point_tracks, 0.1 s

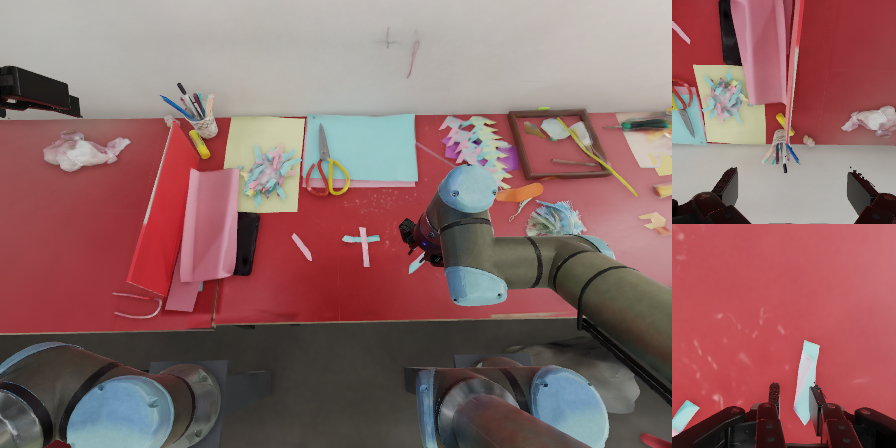R 190 70 753, 0 39 92, 73 63 -27, 27. L -370 -145 407, -1 -11 99, -100 2 -1, 87. Camera 758, 1 -39 -92
0: (432.4, 235.5, 0.643)
1: (410.2, 247.6, 0.760)
2: (426.2, 260.7, 0.747)
10: (-80.5, 75.0, 0.288)
11: (-3.0, 108.9, 0.407)
12: (83.6, 107.6, 0.408)

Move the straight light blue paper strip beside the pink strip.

0: (440.8, 237.0, 0.643)
1: (418.0, 248.3, 0.760)
2: (432.7, 262.7, 0.746)
